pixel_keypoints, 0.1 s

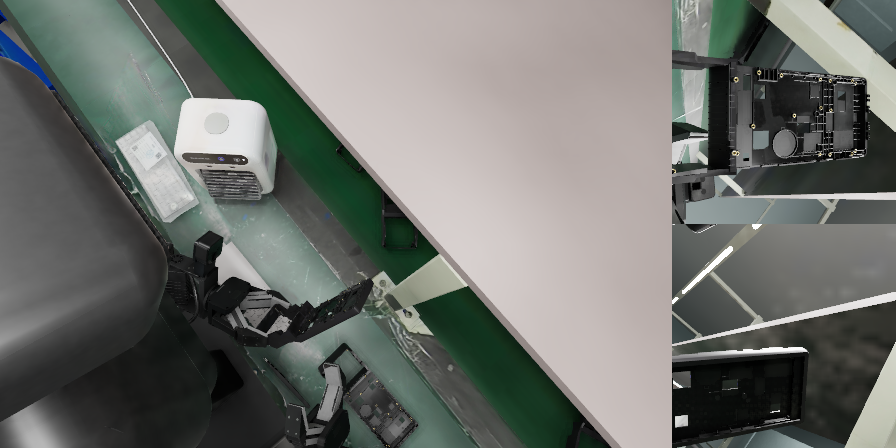R -35 240 599, -15 -97 -21, 47 -26 84, 100. L -104 177 679, 92 34 -21, -36 45 -82, 76. Camera 841, 0 -26 -96

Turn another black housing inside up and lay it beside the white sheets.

R491829497456771493499698499 L379591501430650551443617498
